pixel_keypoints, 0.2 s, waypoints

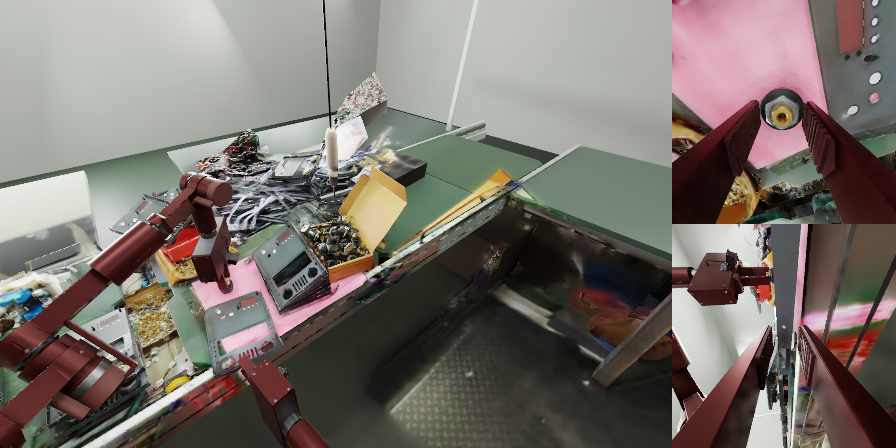R -193 308 625, -70 -31 65, 7 87 49, 21. L -310 154 804, 0 81 59, 11 58 -81, 33. Base. Camera 638, 0 -81 -58

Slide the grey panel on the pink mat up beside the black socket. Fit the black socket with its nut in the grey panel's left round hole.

R442771503409704505412720500 L378534502387592506391574498 B500500500
